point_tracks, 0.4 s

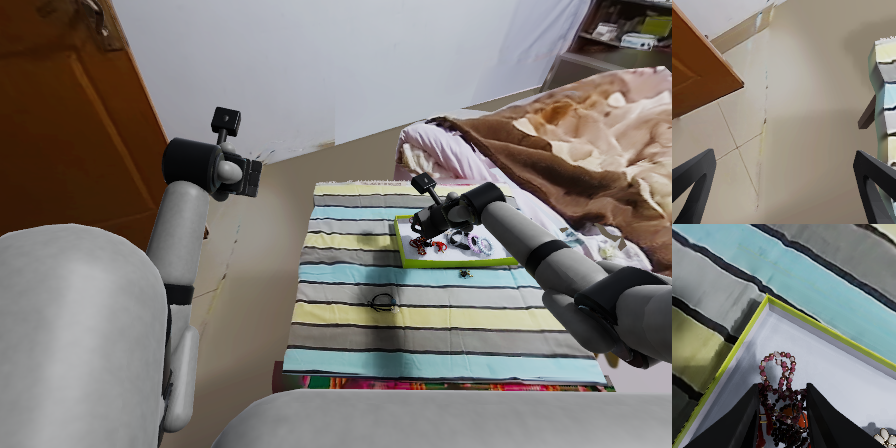R 209 4 836, -31 21 93, 85 -38 37, 29. L -215 -99 666, -12 -10 99, 98 17 14, 89. Base. Camera 659, 1 -69 -72
0: (449.0, 214.5, 0.725)
1: (411.7, 229.3, 0.827)
2: (426.3, 221.9, 0.845)
10: (214.5, 171.0, 0.548)
11: (256.1, 179.6, 0.674)
12: (200.6, 169.2, 0.658)
base: (0.000, 0.000, 0.000)

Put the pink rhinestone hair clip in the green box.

0: (445.3, 218.0, 0.736)
1: (409.5, 231.1, 0.840)
2: (422.9, 224.6, 0.856)
10: (214.5, 171.1, 0.548)
11: (256.1, 179.8, 0.674)
12: (200.7, 169.2, 0.659)
